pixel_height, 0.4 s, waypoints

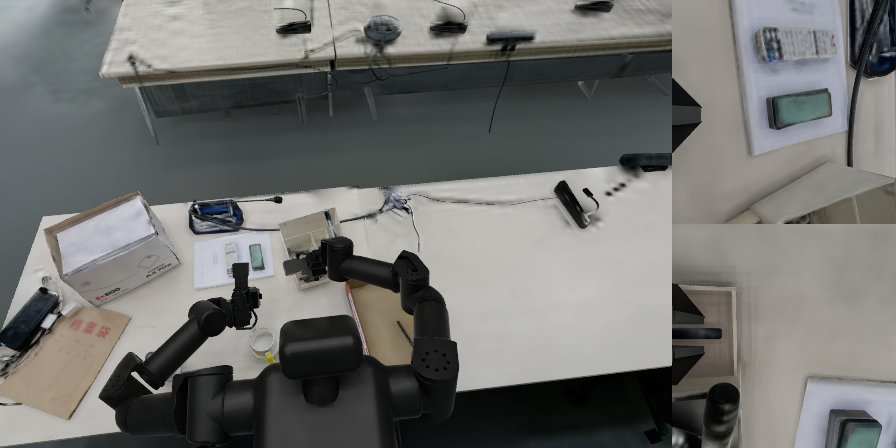R -121 1335 645, -36 93 9, -30 -21 93, 17. L -297 1266 554, -3 79 61, 100 -1 6, 0. Camera 1366, -1 84 55, 100 1 0

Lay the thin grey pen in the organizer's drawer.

R307275043500500500499 L252291101500500500500
